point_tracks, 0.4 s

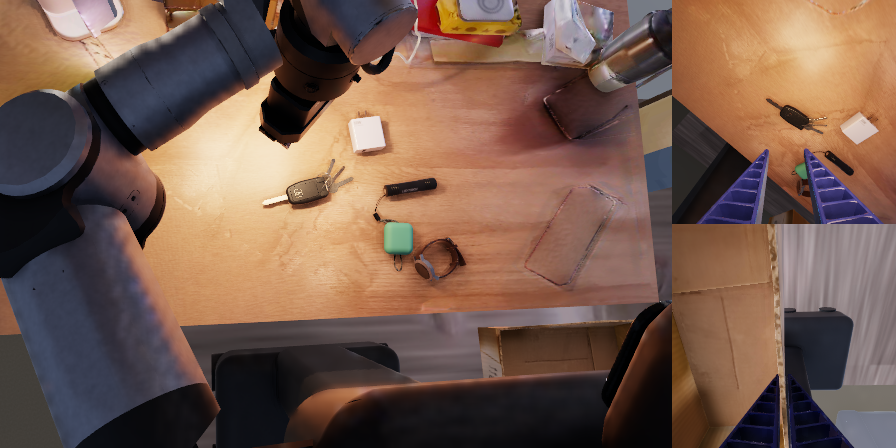R 384 295 877, -21 10 97, 4 100 -9, 10. L -55 -119 693, -25 25 93, 56 -75 35, 37. Camera 862, 22 -12 -97
0: (622.1, 422.3, 0.760)
1: (567.9, 393.8, 0.878)
2: (569.3, 412.2, 0.876)
10: (313.2, 87.0, 0.581)
11: (306.7, 117.9, 0.703)
12: (280.9, 147.8, 0.683)

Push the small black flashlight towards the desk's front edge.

0: (548.1, 412.9, 0.840)
1: (507.3, 390.8, 0.957)
2: (508.0, 402.2, 0.955)
10: (348.4, 133.9, 0.647)
11: (344.4, 148.5, 0.768)
12: (337.6, 174.4, 0.761)
